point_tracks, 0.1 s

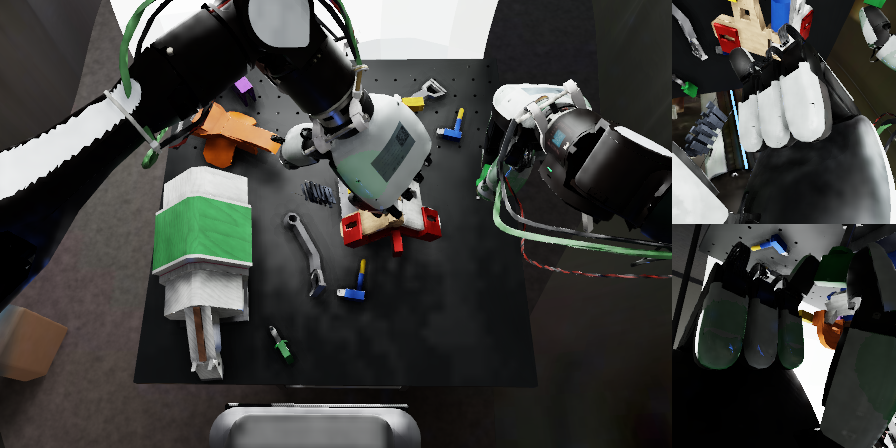R 187 -57 677, -60 34 73, -22 80 -56, 24, tips 40 95 68, 43 49 76, 23 76 1, 39 72 -12, 53 71 -25. L -8 -53 622, -49 49 72, 84 49 24, 65, tips 31 -118 78, 35 -30 88, 15 -76 10, 30 -76 -4, 44 -76 -15. Camera 700, -3 -39 -92
0: (576.7, 132.9, 0.590)
1: (489.0, 164.7, 0.690)
2: (486.5, 191.6, 0.665)
3: (0.040, 0.095, 0.068)
4: (0.043, 0.049, 0.076)
5: (0.023, 0.076, 0.001)
6: (0.039, 0.072, -0.012)
7: (0.053, 0.071, -0.025)
10: (388.8, 109.2, 0.536)
11: (360.2, 196.1, 0.632)
12: (297.2, 157.6, 0.612)
13: (0.031, -0.118, 0.078)
14: (0.035, -0.030, 0.088)
15: (0.015, -0.076, 0.010)
16: (0.030, -0.076, -0.004)
17: (0.044, -0.076, -0.015)

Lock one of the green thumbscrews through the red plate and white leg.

0: (586.6, 147.4, 0.578)
1: (494.8, 174.9, 0.675)
2: (488.7, 189.2, 0.659)
3: (0.040, 0.096, 0.068)
4: (0.043, 0.048, 0.076)
10: (388.8, 108.8, 0.535)
11: (362.2, 196.9, 0.632)
12: (295.3, 156.2, 0.611)
13: (0.031, -0.117, 0.078)
